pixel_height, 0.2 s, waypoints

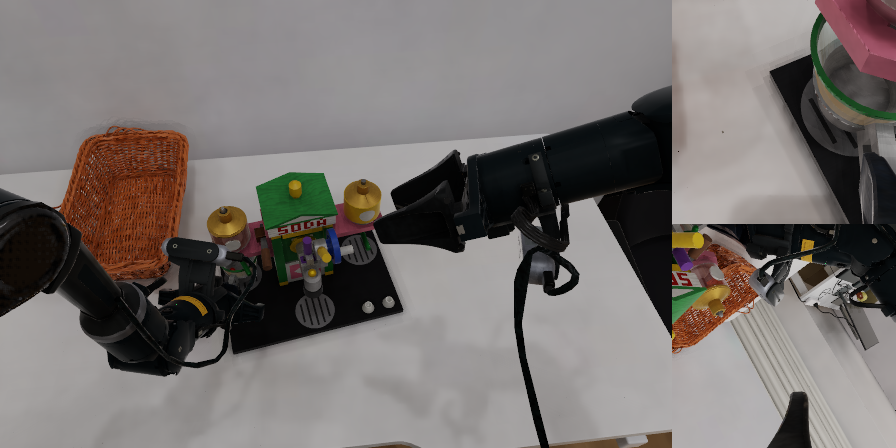R 59 346 274, -87 49 7, -30 -43 -85, 65. L -163 641 360, 12 70 70, 98 1 -18, 8. Camera 695, 0 80 60, 100 0 0

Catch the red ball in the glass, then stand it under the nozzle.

R400213349500499500499 L228293045498499499492
